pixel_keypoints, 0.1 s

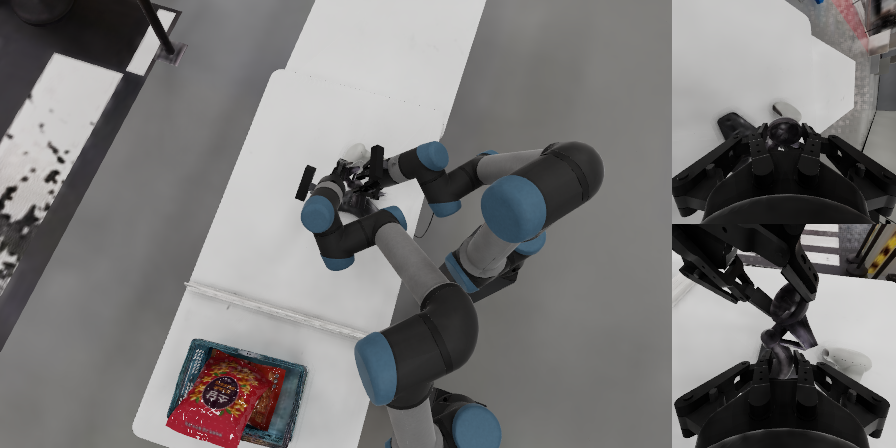R 65 -117 1428, -64 19 75, 9 -94 32, 31. L 10 -140 1368, 19 -43 88, 33 -82 -47, 51. Camera 1425, 0 -29 -96

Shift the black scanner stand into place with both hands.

R552421501522442505524434498 L496446501507416508503430494
